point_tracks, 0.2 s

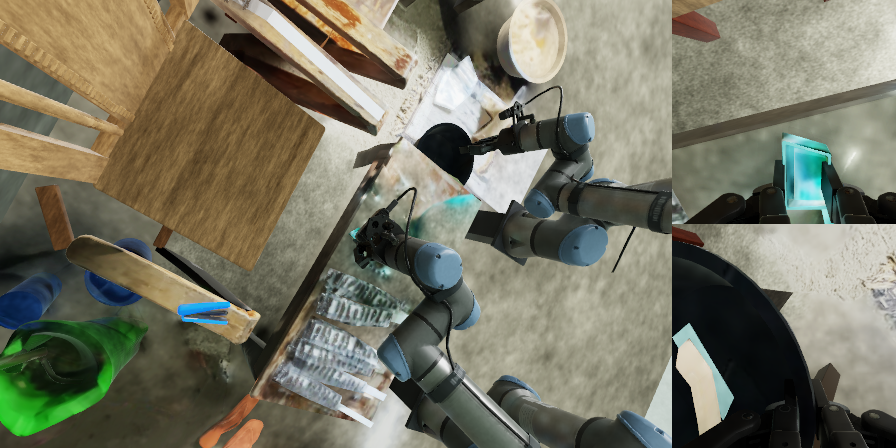R 392 -228 1109, -67 1 74, 68 -40 61, 12. L 65 36 918, -39 -13 91, 67 -72 19, 26. Camera 1313, 39 14 -91
0: (505.3, 141.9, 1.020)
1: (462.8, 150.4, 1.099)
2: (467.7, 147.5, 1.119)
10: (386.8, 247.5, 0.809)
11: (368.0, 231.7, 0.922)
12: (355.9, 245.1, 0.914)

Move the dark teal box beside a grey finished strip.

0: (505.2, 142.0, 1.020)
1: (463.7, 149.9, 1.103)
2: (466.7, 148.1, 1.115)
10: (392.0, 254.5, 0.793)
11: (369.2, 242.0, 0.905)
12: (362.9, 246.8, 0.899)
